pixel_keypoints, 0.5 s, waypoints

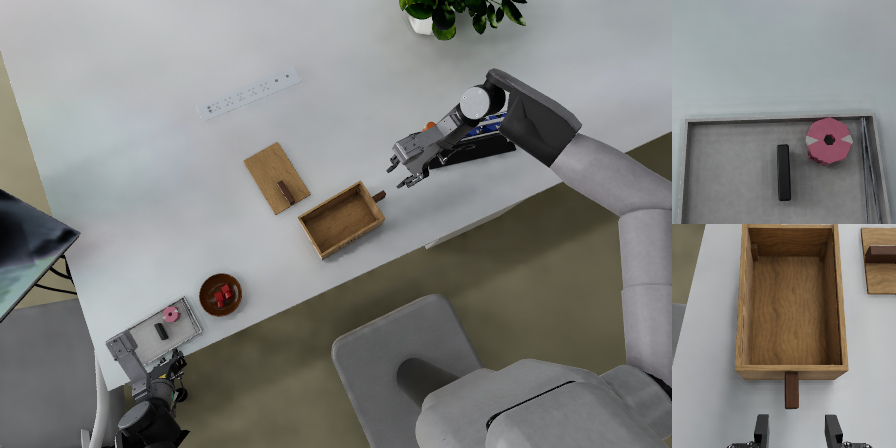R 143 -112 1000, -52 47 72, -51 -84 19, 36. L -395 318 1024, -22 -17 96, 86 -50 11, 27. Camera 1120, 0 -22 -98

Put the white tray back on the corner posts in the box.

R596382500569445499554411501 L314697519331656517316670518
